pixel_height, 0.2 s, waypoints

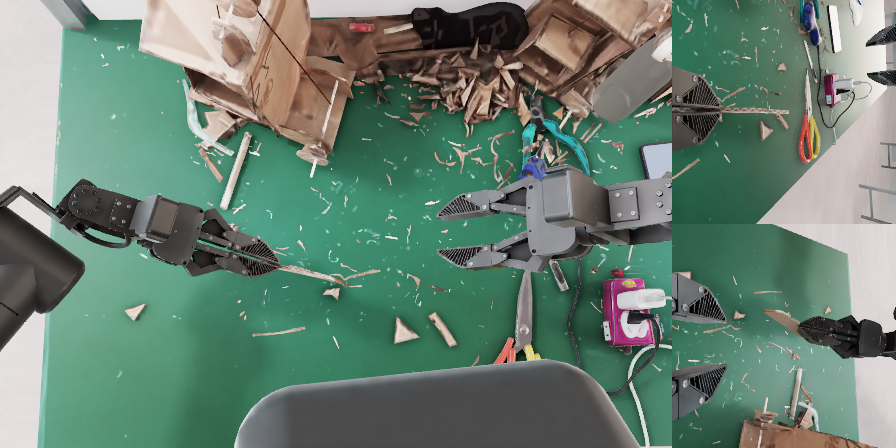R 135 655 126, -73 68 2, 2 0 100, 39. L -93 759 100, 85 48 -22, -25 0 -97, 6. Camera 870, 0 98 20, 100 0 0

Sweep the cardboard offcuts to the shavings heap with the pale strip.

R459229215500502500501 L262264110501504502497
